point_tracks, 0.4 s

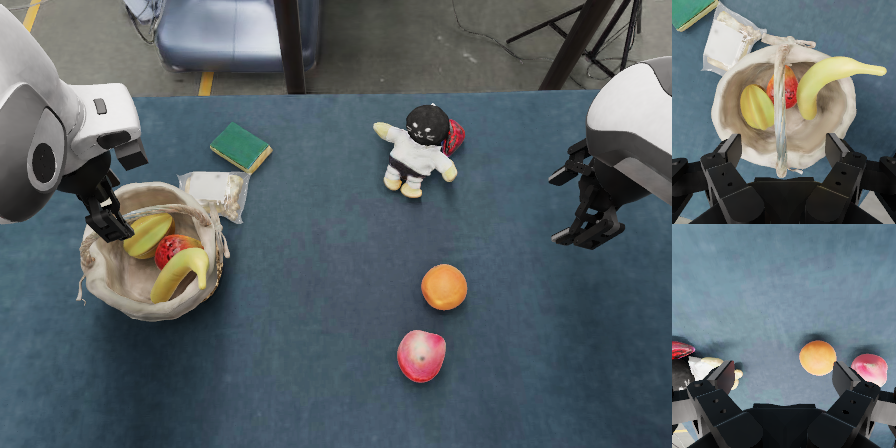R 313 -21 704, -28 36 89, -13 90 -41, 85. L -294 -23 672, 0 41 91, 40 84 -37, 75. Camera 857, -1 -41 -91
0: (626.1, 170.5, 0.597)
1: (556.3, 176.8, 0.725)
2: (560.0, 243.4, 0.683)
10: (74.4, 159.9, 0.562)
11: (125.5, 236.6, 0.654)
12: (109.2, 178.4, 0.690)

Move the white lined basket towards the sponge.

0: (625.5, 166.0, 0.619)
1: (554.4, 171.8, 0.746)
2: (558.1, 236.2, 0.704)
10: (76.5, 158.4, 0.567)
11: (128.5, 234.6, 0.659)
12: (110.9, 177.3, 0.695)
